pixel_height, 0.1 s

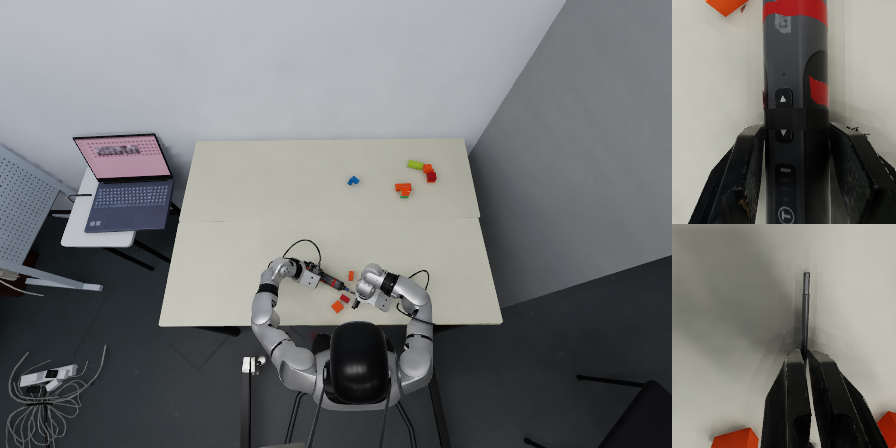R 77 1102 192, 4 100 -1, -47 1 -88, 3. L -84 1094 273, 64 77 4, -42 39 -82, 34. Camera 1114, -2 92 40, 100 2 0

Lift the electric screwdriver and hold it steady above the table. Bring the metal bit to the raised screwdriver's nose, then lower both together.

R365299010499500500497 L319276017499501500467
